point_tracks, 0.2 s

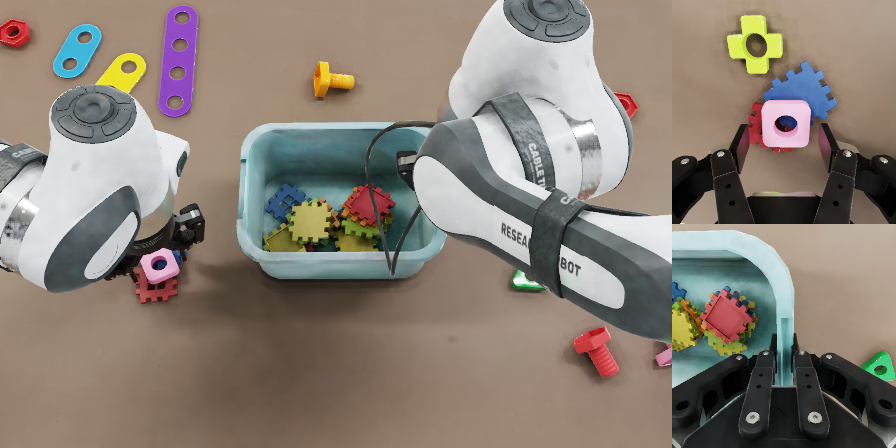R 125 -38 833, -12 38 92, 99 4 12, 14. L -234 52 865, -9 43 90, 89 -38 27, 64. Camera 856, 1 -38 -93
0: (463.2, 147.7, 0.723)
1: (421.5, 193.2, 0.831)
2: (447.7, 194.5, 0.835)
10: (141.5, 224.8, 0.757)
11: (188.1, 251.4, 0.876)
12: (126.8, 276.8, 0.853)

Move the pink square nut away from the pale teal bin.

0: (463.2, 147.7, 0.723)
1: (427.0, 193.5, 0.832)
2: (442.3, 194.3, 0.835)
10: (144.9, 223.6, 0.765)
11: (188.3, 250.0, 0.885)
12: (127.2, 274.9, 0.861)
